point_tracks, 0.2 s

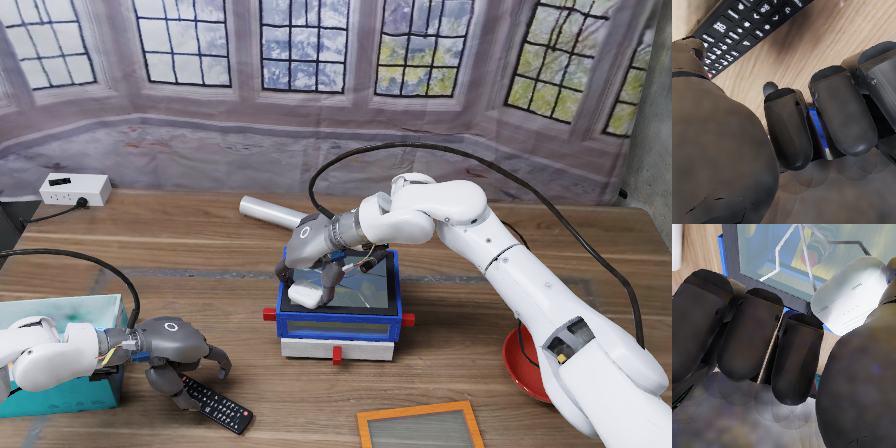R -43 113 996, 7 61 79, 83 40 -39, 56, tips -55 -128 238, -52 -200 238, -17 -140 136, 2 -141 135, 18 -144 125. L -219 274 949, 12 77 62, 49 -59 64, 56, tips -66 132 230, -65 198 229, -28 144 137, -6 148 132, 11 152 128. Camera 918, 3 -72 -69
0: (303.5, 248.5, 0.901)
1: (293.9, 278.7, 1.011)
2: (329.3, 298.2, 0.981)
3: (-0.055, -0.128, 0.238)
4: (-0.052, -0.200, 0.238)
5: (-0.017, -0.140, 0.136)
6: (0.002, -0.141, 0.135)
7: (0.018, -0.144, 0.125)
10: (184.0, 342.1, 0.874)
11: (218.8, 371.2, 0.973)
12: (189.9, 406.5, 0.924)
13: (-0.066, 0.132, 0.230)
14: (-0.065, 0.198, 0.229)
15: (-0.028, 0.144, 0.137)
16: (-0.006, 0.148, 0.132)
17: (0.011, 0.152, 0.128)

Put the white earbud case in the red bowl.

0: (303.4, 248.5, 0.902)
1: (303.8, 284.2, 1.002)
2: (318.8, 292.4, 0.990)
10: (184.0, 342.2, 0.874)
11: (219.3, 370.9, 0.973)
12: (189.6, 407.1, 0.924)
